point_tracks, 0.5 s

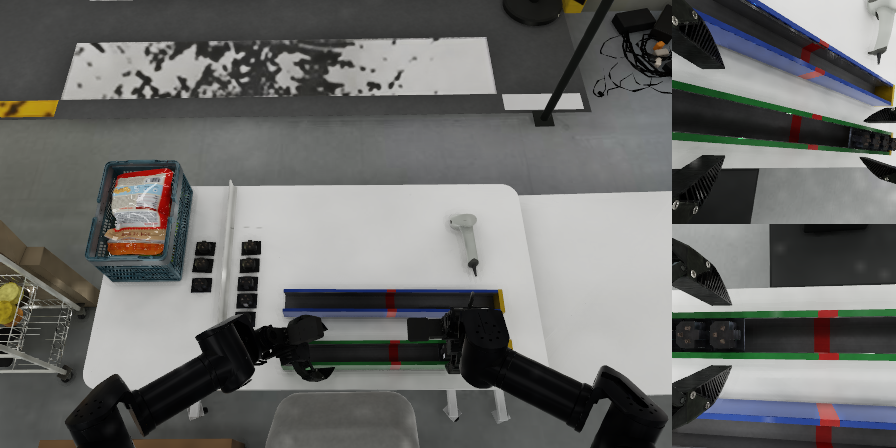R 276 311 1280, 1 45 89, 0 -89 45, 72. L -11 314 1297, 61 25 75, 19 88 -44, 94. Camera 1362, -1 -45 -90
0: (457.9, 338.3, 1.173)
1: (450.2, 369.6, 1.259)
2: (446.6, 332.1, 1.301)
10: (299.6, 346.7, 1.207)
11: (335.9, 373.0, 1.272)
12: (327.5, 328.1, 1.322)

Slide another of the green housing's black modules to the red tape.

0: (458.0, 338.3, 1.173)
1: (450.3, 369.6, 1.259)
2: (446.6, 332.1, 1.301)
10: (305.2, 344.6, 1.216)
11: (337.7, 376.5, 1.274)
12: (336.8, 330.7, 1.326)
